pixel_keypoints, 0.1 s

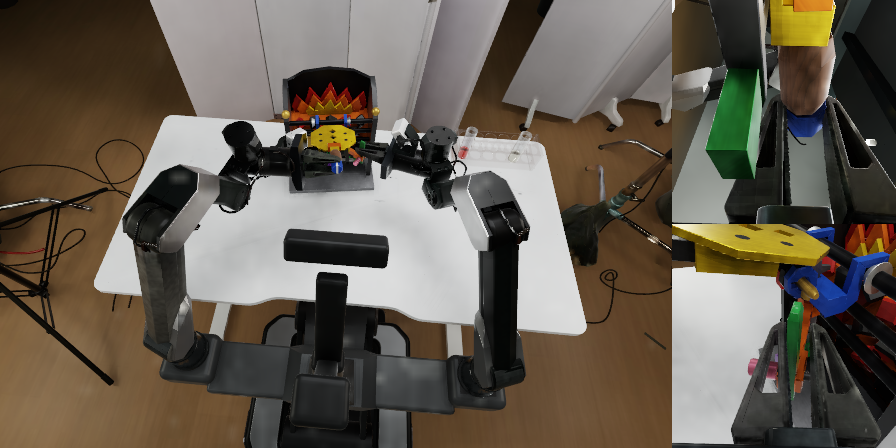R 63 -179 903, -93 -29 23, 37 -80 47, 14. L -7 -119 771, 99 7 -10, -2 -72 -70, 22. Camera 902, 1 -50 -87

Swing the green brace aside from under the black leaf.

R580397510528387508532375504 L439407500496406510497419491
